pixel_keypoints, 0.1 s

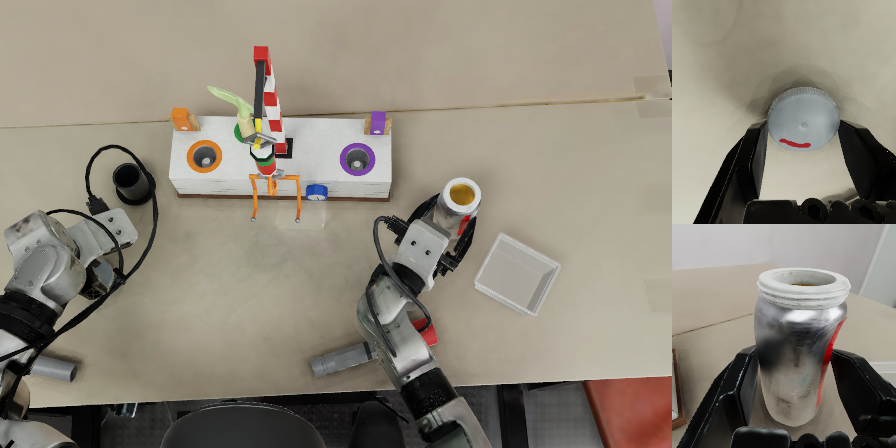R 154 -15 900, 59 -73 34, 81 55 -20, 49. L -331 71 926, 0 30 95, 57 79 -25, 50. Camera 924, 0 -29 -96

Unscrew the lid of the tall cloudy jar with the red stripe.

R559590502600475497617491506 L222545500262592506251566495
